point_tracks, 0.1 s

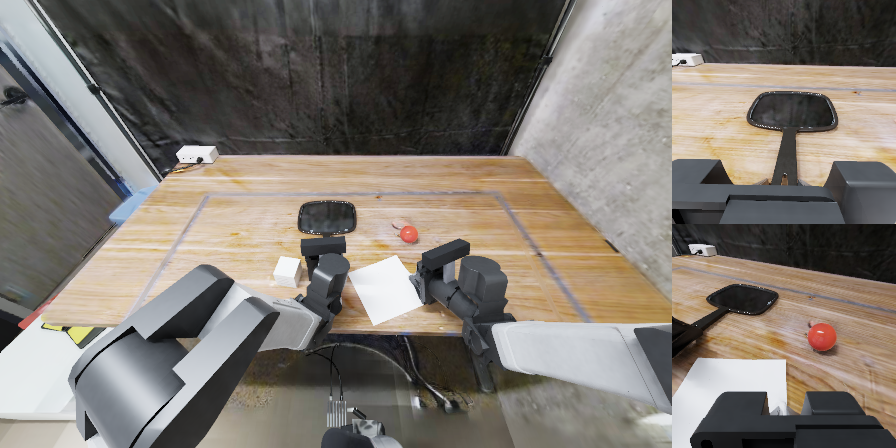R 195 139 591, -34 -31 89, 92 -30 25, 7. L -29 100 637, -8 -51 86, 100 -7 5, 35. Camera 539, -1 -69 -73
0: (450.4, 309.4, 0.485)
1: (409.0, 281.1, 0.588)
2: (417.9, 277.2, 0.595)
10: (327.1, 294.9, 0.534)
11: (335.2, 260.1, 0.638)
12: (315.0, 261.6, 0.635)

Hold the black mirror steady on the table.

0: (456.5, 306.4, 0.473)
1: (412.3, 279.2, 0.575)
2: (418.7, 277.1, 0.582)
10: (323.3, 295.5, 0.536)
11: (334.3, 262.0, 0.640)
12: (317.0, 261.9, 0.640)
